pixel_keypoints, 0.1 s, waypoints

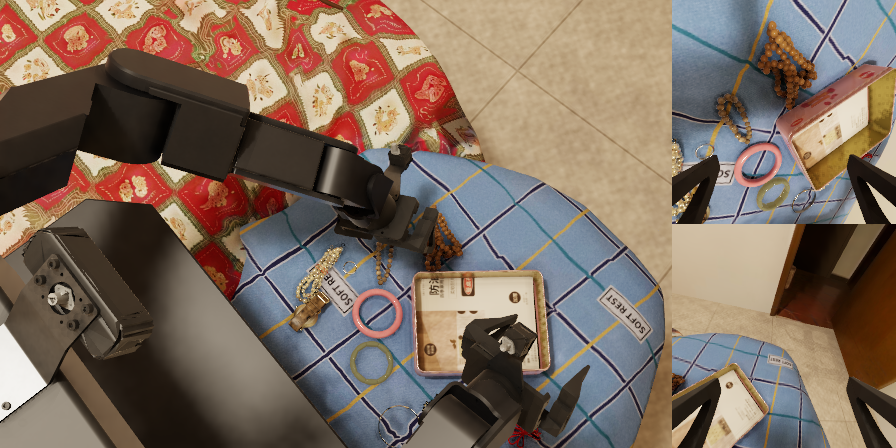R 248 147 985, 70 -45 55, 71 52 -48, 100. L 93 22 1229, 40 44 81, 84 19 -52, 99. Camera 1285, 0 -32 -95

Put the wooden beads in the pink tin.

R647770500669643499749728501 L534474500588533508544522490
